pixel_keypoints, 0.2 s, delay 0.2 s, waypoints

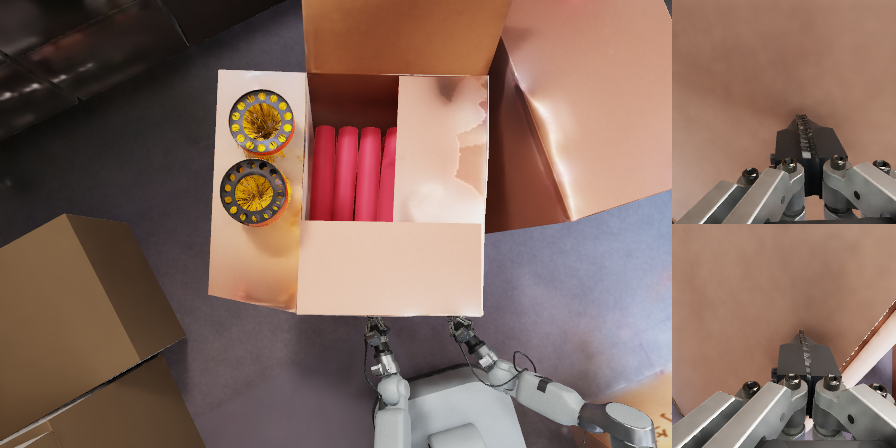R 390 294 1360, -54 -74 39, 70 -66 -28, 0. L 121 290 1350, -23 -86 45, 83 -41 -37, 0. Camera 1794, 0 -8 -100

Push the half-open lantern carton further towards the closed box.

R627662501602623501607618501 L541669501534619501530621501
